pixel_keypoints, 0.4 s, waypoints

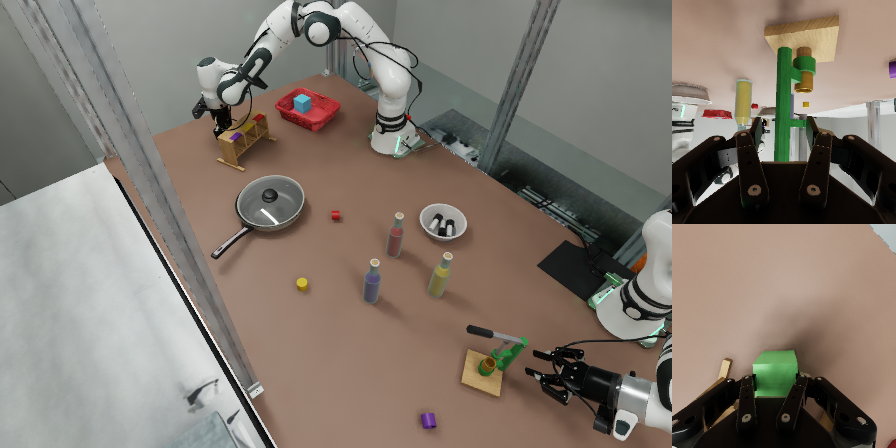R -474 -366 1710, 0 66 75, 17 -74 65, 55. L 484 340 965, -70 -12 71, -60 62 -50, 51. Camera 1100, 0 -65 -76

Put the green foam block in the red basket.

R378296453383338463387332448 L752736500692722502700692498
